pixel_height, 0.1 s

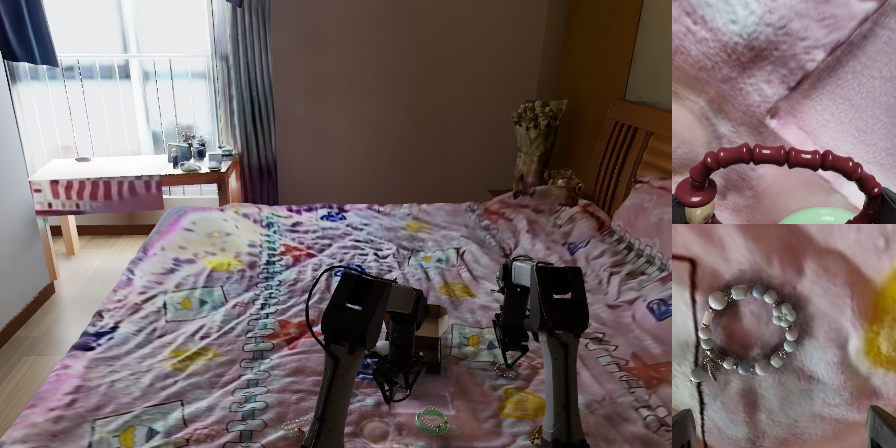R 437 801 1154, -1 100 6, -8 6 -100, 74. L 146 814 1022, -2 100 -3, 74 4 67, 73. Camera 897, 0 36 93, 100 0 0

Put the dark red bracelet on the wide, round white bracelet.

R509352093500505502499 L419395093498490489495
